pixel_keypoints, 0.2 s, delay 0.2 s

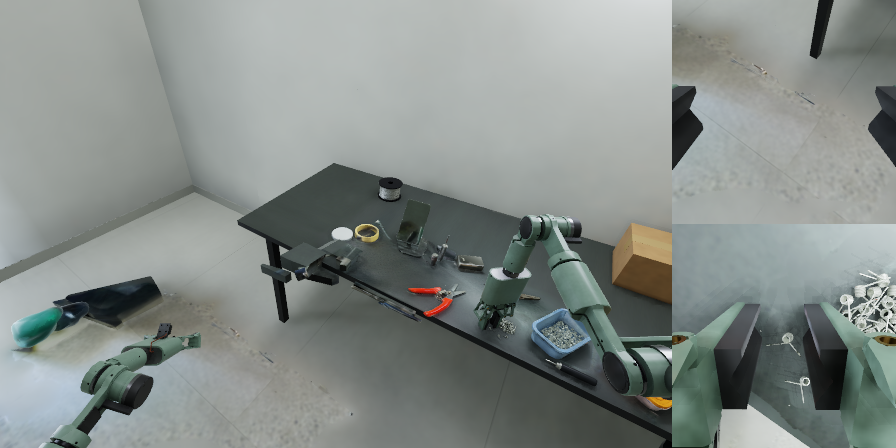R 431 279 901, 0 82 58, 99 -8 12, 21. L -444 325 927, 1 12 99, 100 0 -1, 75. Base. Camera 767, 0 -82 -58

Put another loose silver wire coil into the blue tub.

R664603502643650501659646502 L325683500 B500500499
